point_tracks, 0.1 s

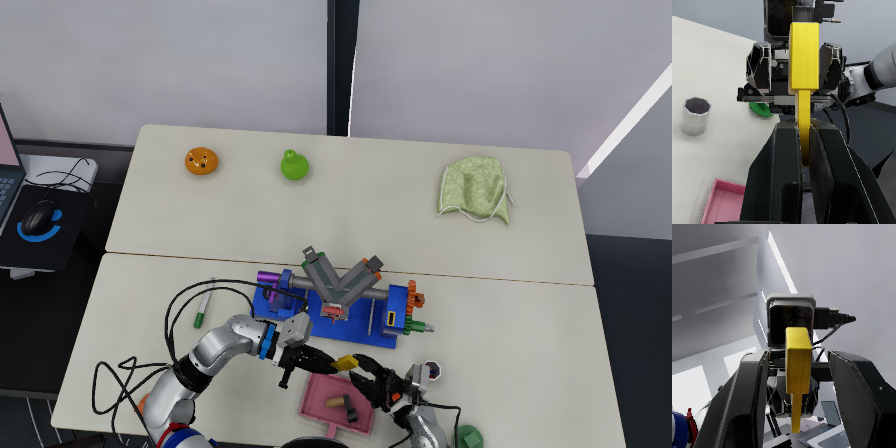R 34 243 840, -68 -64 -36, 20 -63 75, 31. L -5 249 856, 93 35 4, -21 63 -75, 5. Camera 1109, 0 -47 -88
0: (400.3, 402.1, 0.883)
1: (353.5, 379.1, 0.821)
2: (358.7, 353.8, 0.859)
10: (268.6, 343.4, 0.851)
11: (331.8, 373.3, 0.846)
12: (334.9, 361.3, 0.865)

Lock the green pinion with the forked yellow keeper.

0: (391.6, 396.9, 0.878)
1: (343.5, 373.6, 0.815)
2: (349.3, 348.0, 0.854)
10: (268.6, 343.4, 0.852)
11: (332.2, 372.1, 0.848)
12: (334.6, 362.3, 0.863)
